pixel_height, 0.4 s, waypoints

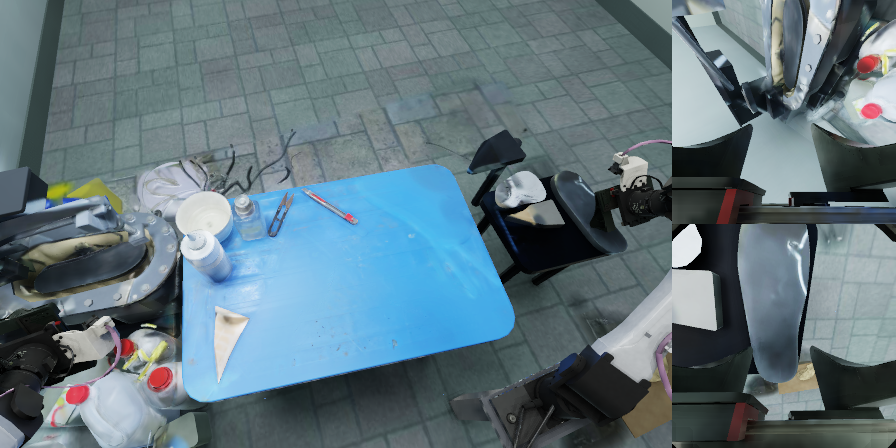R 699 783 438, -5 86 51, 95 -11 28, 86. L -528 635 125, -30 61 73, 23 79 -57, 87. Camera 860, 0 88 47, 100 0 0

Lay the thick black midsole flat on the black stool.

R636204176501500498501 L037331225500500500501
